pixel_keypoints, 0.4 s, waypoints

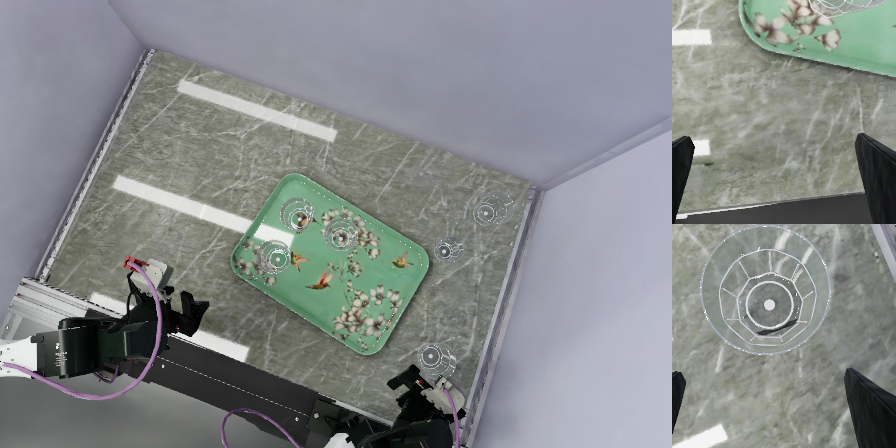R 199 348 947, 53 -46 71, 74 66 -13, 86. L -307 149 885, 40 -48 78, 91 30 -28, 86. Camera 1121, 0 -17 -99

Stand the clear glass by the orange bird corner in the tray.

R565800505568710505605759507 L309668506372622511329597506
